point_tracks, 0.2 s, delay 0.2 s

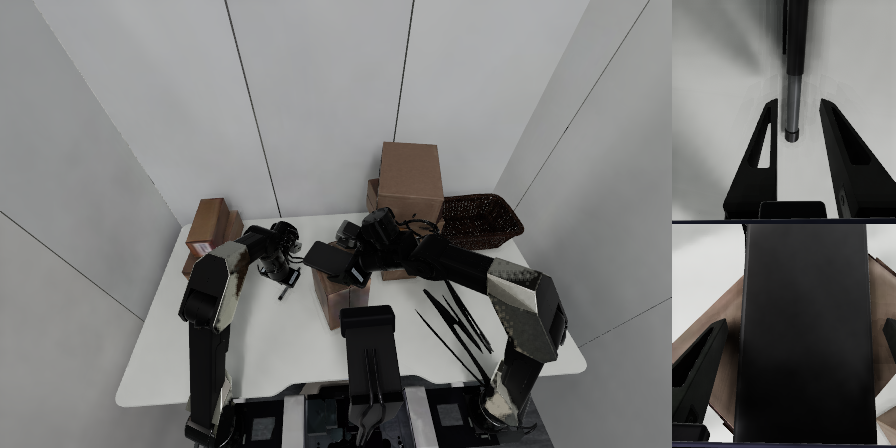R 11 93 693, -68 18 71, 44 -68 58, 97. L -153 182 863, 7 59 81, 91 30 -29, 29. Camera 799, -3 -66 -75
0: (379.6, 257.6, 0.608)
1: (329.9, 281.4, 0.659)
2: (350.4, 244.7, 0.727)
10: (275.9, 265.5, 0.767)
11: (292.3, 287.0, 0.856)
12: (278.5, 281.3, 0.870)

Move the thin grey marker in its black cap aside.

10: (276.2, 266.9, 0.771)
11: (292.5, 287.9, 0.861)
12: (278.9, 282.3, 0.875)
